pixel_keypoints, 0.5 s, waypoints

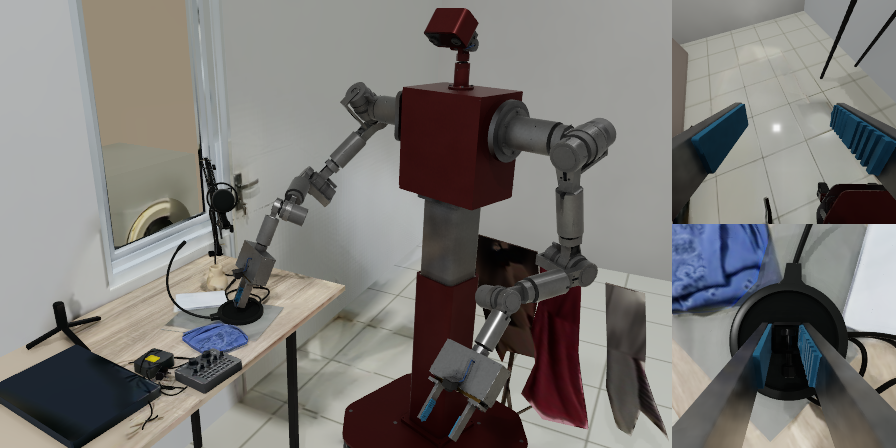R -281 225 1733, -37 92 13, -48 -31 82, 24. L 213 411 1217, -54 82 -21, -63 -23 74, 74. Base. Camera 855, 0 -94 -34

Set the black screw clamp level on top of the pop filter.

R419563502409625498401612506 L631722500
